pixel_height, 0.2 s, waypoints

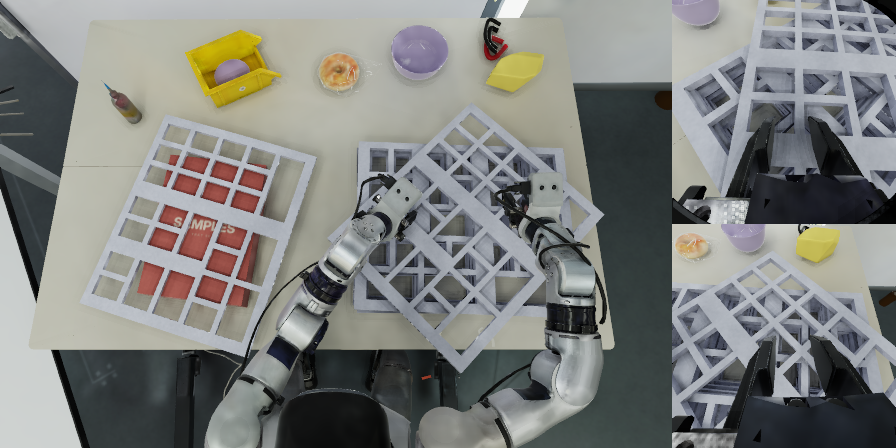R 326 731 252, -3 64 77, 100 0 4, 35. L 131 781 246, 57 64 52, 70 -4 -72, 35. Camera 880, -1 97 26, 100 1 0

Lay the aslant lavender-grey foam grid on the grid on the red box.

R518194152501503501501 L412207104504503500501
